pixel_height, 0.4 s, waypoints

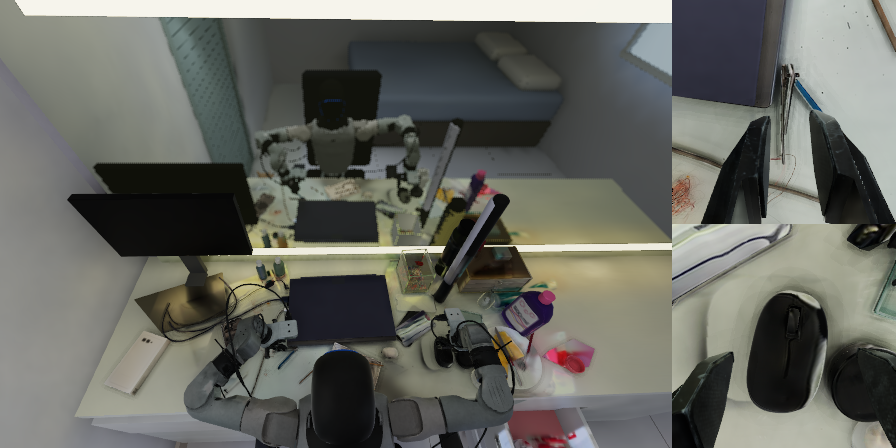R 369 936 316, -2 97 25, 100 0 8, 69. L -145 936 306, 40 92 4, 19 -3 -98, 19. Camera 995, 1 76 65, 100 -2 0

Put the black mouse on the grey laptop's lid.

R448343059500500500499 L281348050501500506499
